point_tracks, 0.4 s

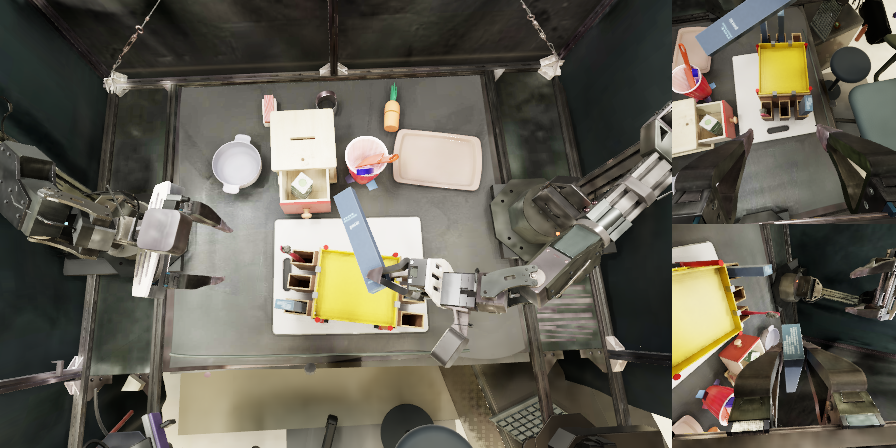R 64 82 598, -86 4 51, -49 -31 -81, 17. L -172 44 574, 70 25 67, -10 96 -25, 65. Camera 925, 0 -25 -97
0: (455.6, 279.7, 0.537)
1: (381.7, 279.0, 0.612)
2: (372.1, 274.3, 0.583)
10: (137.5, 234.8, 0.494)
11: (216.3, 281.6, 0.563)
12: (226.2, 225.7, 0.585)

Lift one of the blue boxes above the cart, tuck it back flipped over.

0: (456.7, 281.2, 0.539)
1: (381.6, 271.6, 0.612)
2: (375.5, 285.1, 0.591)
10: (143.2, 234.5, 0.477)
11: (231.2, 282.6, 0.527)
12: (241.2, 223.0, 0.549)
